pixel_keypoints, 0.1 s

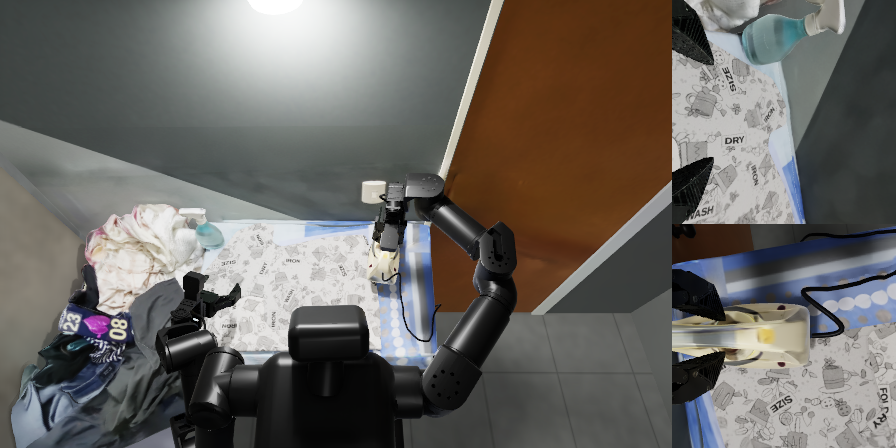R 165 58 1342, 1 50 86, -98 -15 10, 36. L -349 170 1306, 23 -40 89, 96 22 -14, 95. Camera 1332, -2 -51 -86

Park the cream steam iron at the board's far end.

R577503503575533503569531501
